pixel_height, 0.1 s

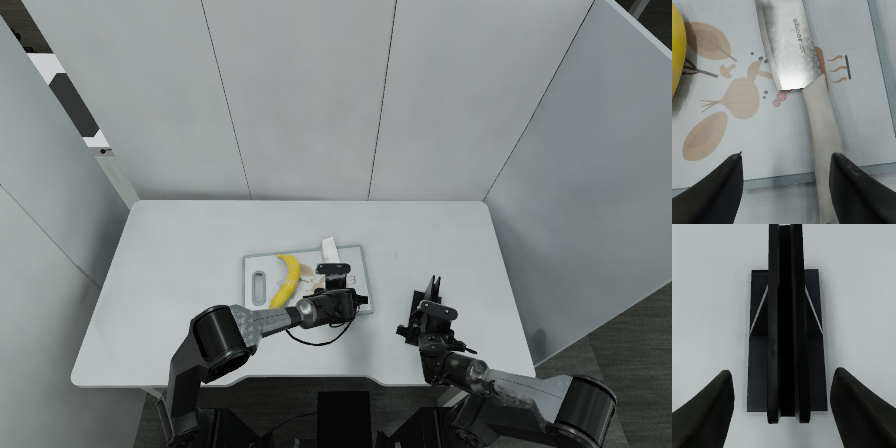R 242 939 345, 16 78 61, 96 1 -27, 52. L 12 948 428, -3 88 48, 100 3 2, 49. Camera 1050, 1 82 57, 100 -2 0

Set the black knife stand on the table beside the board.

R427328103500500500499 L320297114494504503501
